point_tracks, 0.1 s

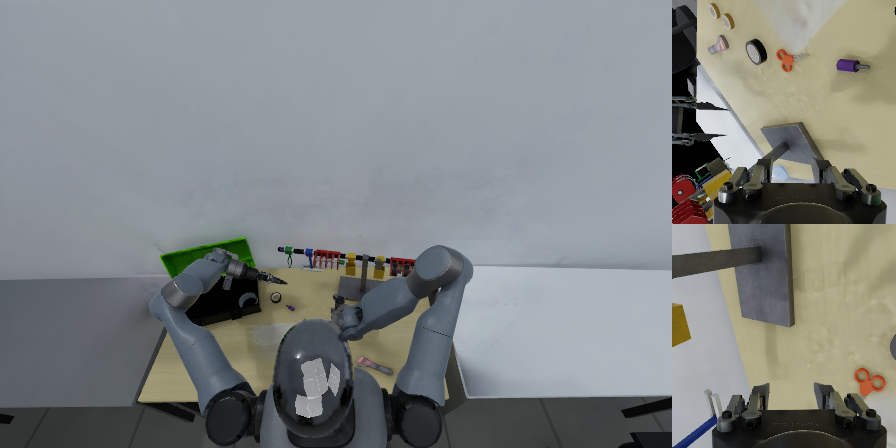R -13 330 1174, -24 5 97, -16 98 -9, 46. L -230 259 1235, 89 33 31, -35 6 94, 40. Camera 1242, -3 -68 -74
0: (340.1, 309.7, 1.057)
1: (334.3, 294.7, 1.177)
2: (331.8, 310.4, 1.171)
10: (257.5, 275.0, 1.198)
11: (282.9, 281.6, 1.263)
12: (285.3, 283.4, 1.207)

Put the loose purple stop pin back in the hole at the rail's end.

0: (340.1, 309.6, 1.057)
1: (334.3, 294.4, 1.177)
2: (331.7, 310.6, 1.171)
10: (259.4, 274.0, 1.198)
11: (283.4, 282.3, 1.266)
12: (285.7, 285.8, 1.210)
